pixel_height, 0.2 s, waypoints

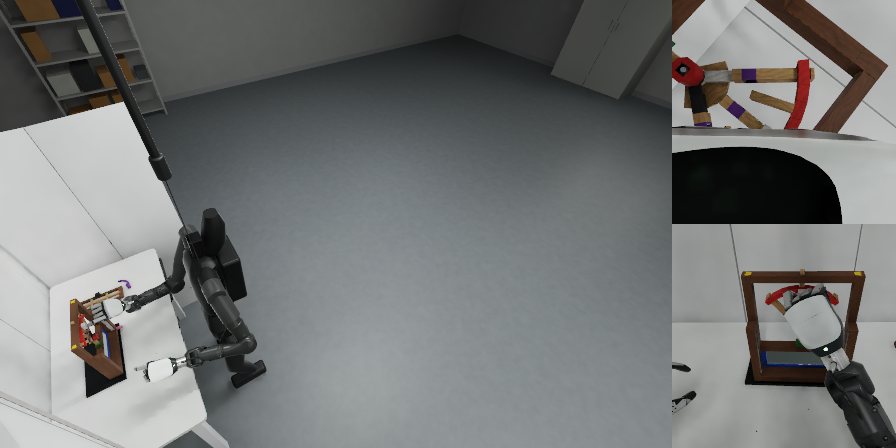R -1131 1391 713, -62 22 -76, 35 -78 -51, 0, tips -55 143 168, -51 164 163, -41 122 106, -58 127 97, -85 124 93. L -879 1522 580, -88 44 17, -45 -67 -59, 43, tips -5 120 187, -5 184 181, 5 124 115, 24 130 113, 45 130 116. Camera 1692, 0 72 70, 100 0 0

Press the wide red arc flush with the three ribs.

R085325304499500500500t500499500i500501500 L143366170500500500507
